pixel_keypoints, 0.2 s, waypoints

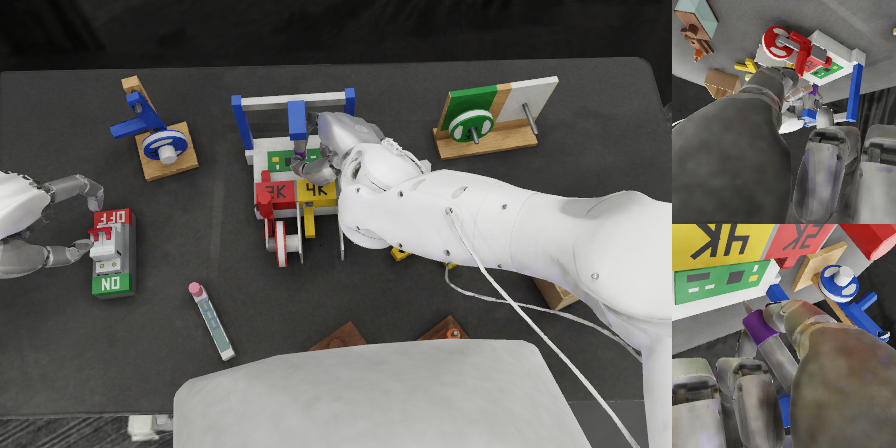R -56 -108 844, -58 12 80, -32 88 -36, 15, tips -37 -82 196, -35 -104 194, -16 -72 106, 1 -77 95, 21 -84 84. L -291 2 657, 37 16 91, 14 -98 12, 33, tips -46 74 198, -44 117 198, -17 71 106, 1 78 96, 18 81 87. Camera 840, 0 -37 -93

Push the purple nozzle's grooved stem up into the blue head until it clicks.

R511363500465384497460401503t500500500i500500500l500500500 L159473500258466501249539500t500500500i500499500
